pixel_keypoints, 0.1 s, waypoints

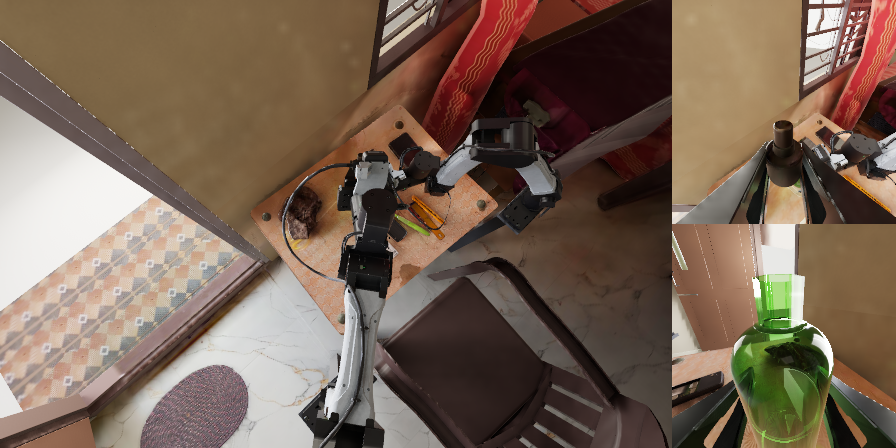R 68 -88 918, -94 31 -12, -33 -91 26, 65. L 48 -118 674, -8 -83 55, 99 -3 10, 30. Camera 958, 0 -26 -96

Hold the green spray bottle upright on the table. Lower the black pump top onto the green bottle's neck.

R563435501527464507521443495 L536472499534391461524391464
